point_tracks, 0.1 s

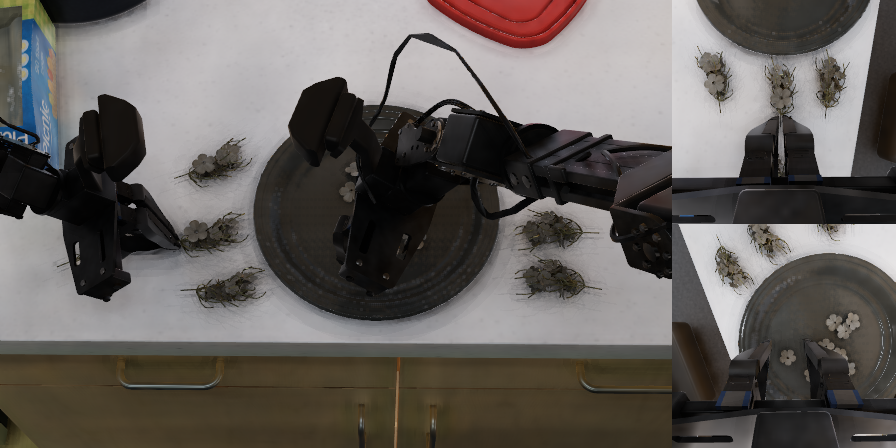R 16 13 921, -38 30 87, 32 -84 43, 36. L -152 15 952, 61 27 74, 19 86 -47, 3. Camera 852, -4 -48 -88
0: (415.5, 194.0, 0.817)
1: (344.0, 266.1, 0.909)
2: (364.2, 212.0, 0.934)
10: (62.3, 202.4, 0.863)
11: (170.0, 251.7, 0.947)
12: (167.1, 229.4, 0.958)

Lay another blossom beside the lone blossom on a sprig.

0: (431.4, 201.4, 0.821)
1: (361.7, 277.7, 0.912)
2: (380.3, 223.4, 0.938)
10: (62.5, 202.2, 0.863)
11: (169.9, 250.1, 0.947)
12: (167.4, 231.0, 0.957)
